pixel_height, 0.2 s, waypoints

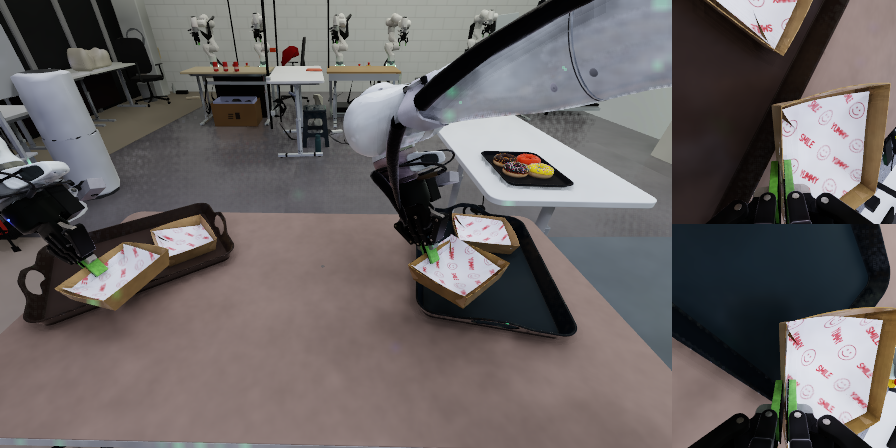R 196 403 472, 35 82 -45, 50 -57 -66, 7. L -467 405 434, 53 83 -18, 79 -56 -26, 7. Camera 493, 0 57 82, 100 0 0

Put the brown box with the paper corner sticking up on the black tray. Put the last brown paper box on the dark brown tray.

R438252092500500500499 L090262089500501499501
